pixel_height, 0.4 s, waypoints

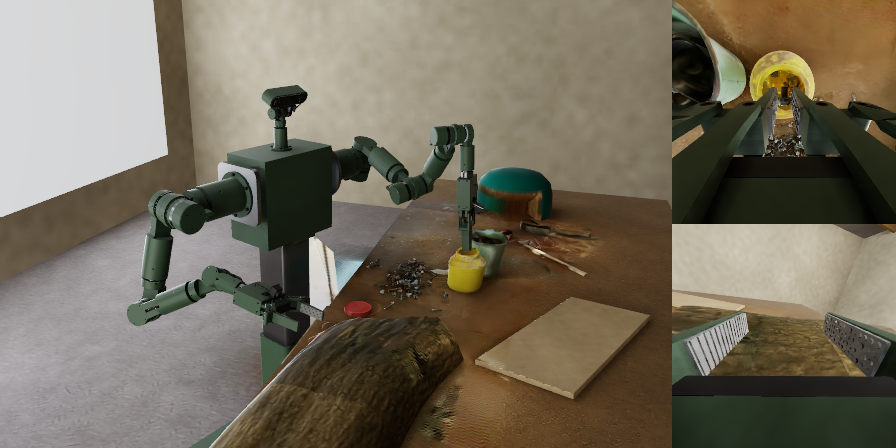R -58 710 1270, 80 7 -60, -58 -14 -80, 85. L 402 701 1733, 5 100 -8, -42 -5 -90, 17. Base. Camera 841, 0 34 94, 100 0 0

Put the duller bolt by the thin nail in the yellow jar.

R311322131 L467252118500500500483 B500500500
